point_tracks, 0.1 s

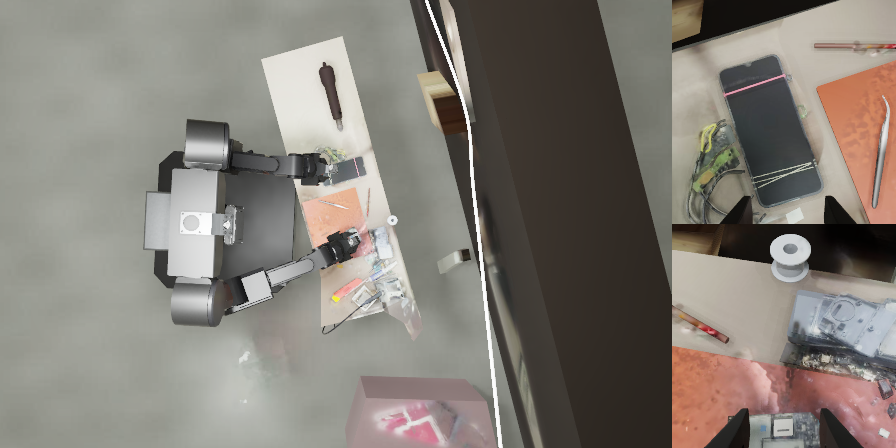R 68 49 1938, 67 -35 65, 45 89 1, 31. L -33 -169 1834, 56 3 83, -5 100 0, 31. Base. Camera 2005, 3 0 -100
0: (332.2, 251.4, 1.860)
1: (352.4, 231.7, 1.938)
2: (359.0, 244.8, 1.938)
10: (303.9, 168.3, 1.734)
11: (325.7, 180.1, 1.834)
12: (326.4, 164.5, 1.834)
base: (0.000, 0.000, 0.000)

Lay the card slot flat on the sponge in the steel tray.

0: (332.9, 250.4, 1.883)
1: (352.2, 230.2, 1.961)
2: (359.3, 243.2, 1.962)
10: (303.9, 168.3, 1.734)
11: (325.7, 180.3, 1.834)
12: (326.5, 164.4, 1.834)
